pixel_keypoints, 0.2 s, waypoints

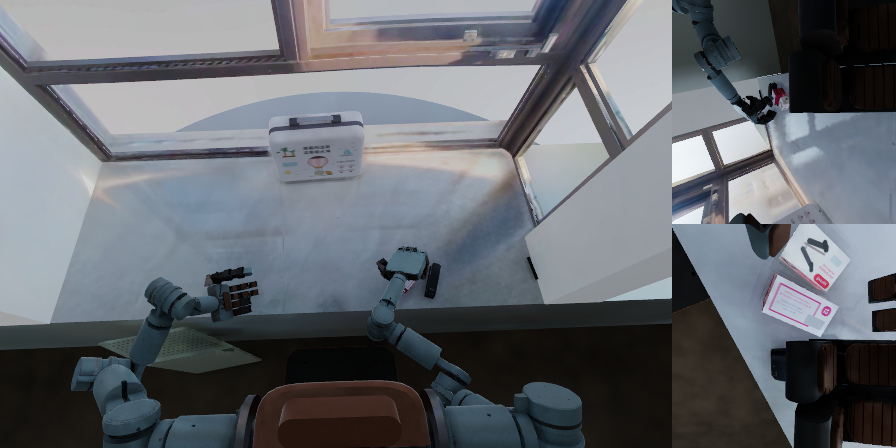R 237 173 1214, 16 73 67, -76 52 -39, 86, tips -75 -61 117, -97 -158 118, -75 -174 114, -14 -82 62, 5 -92 53. L -262 188 1106, 94 -33 1, 17 50 85, 147, tips -81 47 121, -118 211 87, -93 223 82, -12 83 62, 8 92 53. Camera 1244, -2 -44 -90

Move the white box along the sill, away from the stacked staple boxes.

R564537502574561500556585503r500500500l500500500 L386599502429596503415577502t500500500i500500500m500500500r500500499l500500499
